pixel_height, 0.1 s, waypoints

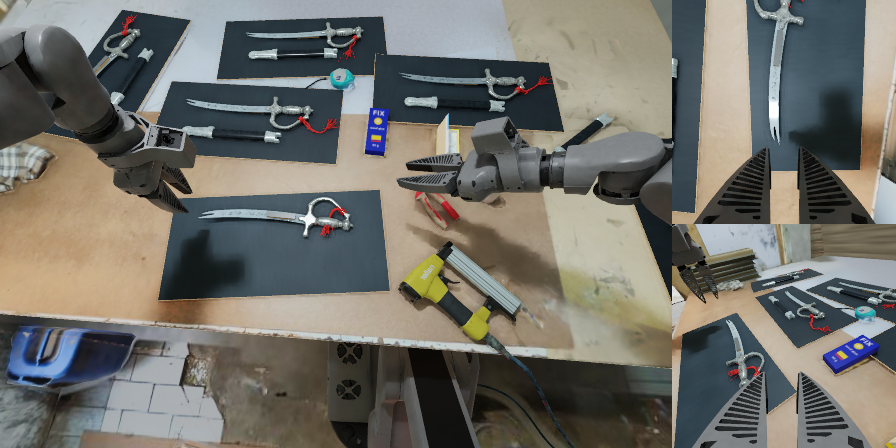R 140 576 345, -76 57 32, 48 16 86, 41. L -326 578 291, 0 100 1, 2 1 -100, 37. Camera 719, -2 93 38, 100 2 0

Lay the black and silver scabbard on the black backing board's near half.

R427170150499515497501 L182201141500500500502
